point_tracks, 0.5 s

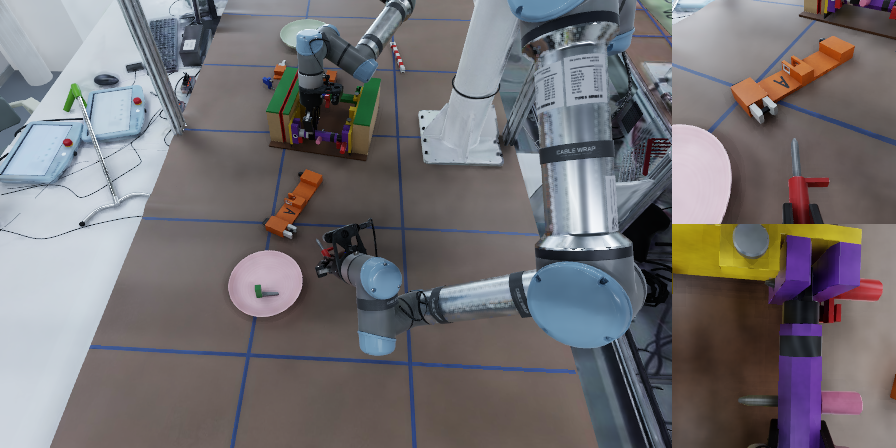R -77 -303 1395, 1 74 68, -22 66 -72, 31. L -15 93 1093, -34 -4 94, 89 -33 31, 16. Camera 1026, 0 -58 -82
0: (311.1, 100.6, 1.314)
1: (315.0, 130.2, 1.414)
2: (311.1, 137.9, 1.377)
10: (347.2, 265.5, 0.981)
11: (336.4, 256.9, 1.099)
12: (324.2, 261.7, 1.088)

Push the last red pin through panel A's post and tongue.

0: (311.2, 100.6, 1.314)
1: (313.9, 132.5, 1.402)
2: (312.4, 135.6, 1.388)
10: (339.2, 252.1, 1.000)
11: (327.7, 245.4, 1.116)
12: (320.7, 247.4, 1.110)
